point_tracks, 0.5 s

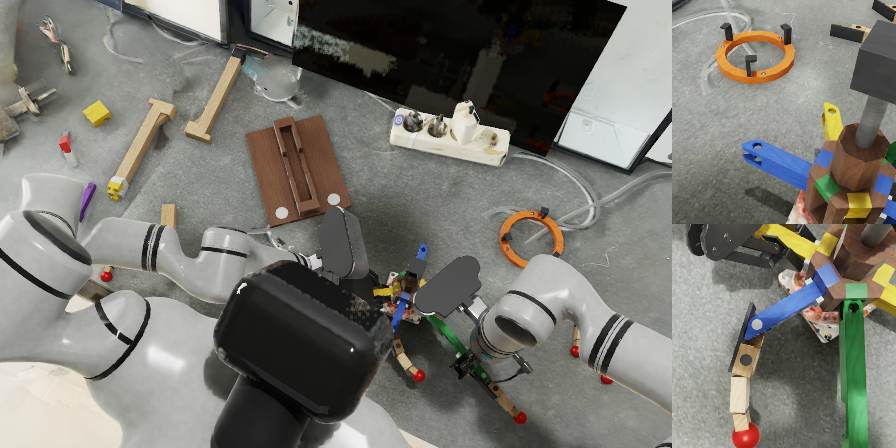R 202 206 933, 0 38 93, 80 -56 23, 12. L 73 112 990, 64 21 74, 13 92 -37, 12. Camera 1013, 0 -38 -93
0: (488.1, 345.0, 0.822)
1: (462.1, 367.1, 0.930)
2: (477.9, 354.1, 0.937)
10: (333.8, 283.6, 0.901)
11: (383.3, 303.6, 0.984)
12: (380.2, 284.5, 0.996)

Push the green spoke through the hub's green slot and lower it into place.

0: (480.4, 335.5, 0.826)
1: (457.9, 355.5, 0.935)
2: (467.7, 347.5, 0.940)
10: (333.8, 283.6, 0.901)
11: (382.7, 300.0, 0.987)
12: (380.7, 288.0, 0.994)
